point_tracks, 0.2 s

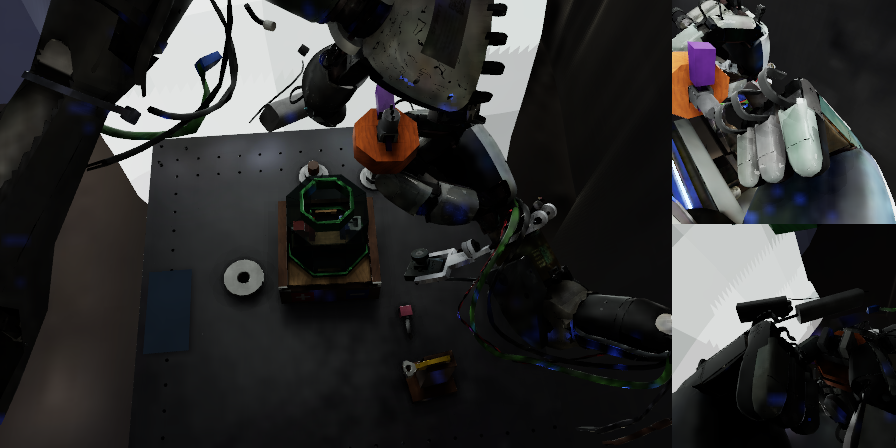R 48 -63 559, -59 -30 -75, 9 90 -42, 24, tips 40 95 66, 43 44 72, 23 74 2, 36 73 -13, 47 71 -29. L 47 -100 501, -6 56 82, 100 -2 9, 71, tips 32 -121 79, 30 -24 83, 25 -73 17, 41 -70 5, 56 -67 -8. Camera 690, 0 -50 -86
0: (442.1, 199.4, 0.650)
1: (382.9, 139.3, 0.569)
2: (388.6, 178.2, 0.550)
3: (0.040, 0.095, 0.066)
4: (0.043, 0.044, 0.072)
5: (0.023, 0.074, 0.002)
6: (0.036, 0.073, -0.013)
7: (0.047, 0.071, -0.029)
10: (415.3, -18.4, 0.402)
11: (442.6, 107.9, 0.505)
12: (338.2, 107.6, 0.497)
13: (0.032, -0.121, 0.079)
14: (0.030, -0.024, 0.083)
15: (0.025, -0.073, 0.017)
16: (0.041, -0.070, 0.005)
17: (0.056, -0.067, -0.008)

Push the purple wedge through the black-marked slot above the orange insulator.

0: (442.3, 199.1, 0.649)
1: (384.4, 149.3, 0.564)
2: (386.9, 167.0, 0.555)
3: (0.041, 0.095, 0.066)
10: (402.0, -8.8, 0.418)
11: (435.8, 111.1, 0.521)
12: (327.9, 114.3, 0.512)
